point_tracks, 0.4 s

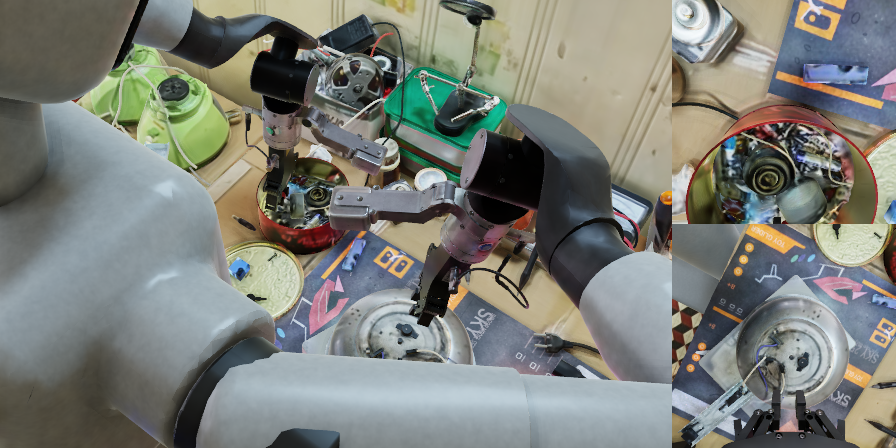R 100 92 890, -25 55 80, 17 -79 59, 14. L -89 -49 1221, -7 59 80, -33 75 -58, 15. Camera 996, 0 -60 -80
0: (458.8, 248.8, 0.795)
1: (418.6, 314.2, 0.880)
2: (421.7, 289.7, 0.901)
10: (281.7, 143.5, 1.125)
11: (277.0, 201.6, 1.211)
12: (284.9, 186.1, 1.231)

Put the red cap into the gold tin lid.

0: (458.8, 249.0, 0.795)
1: (418.7, 314.1, 0.880)
2: (421.8, 290.0, 0.900)
10: (274.6, 144.4, 1.053)
11: (272.4, 202.4, 1.144)
12: (277.3, 192.9, 1.155)
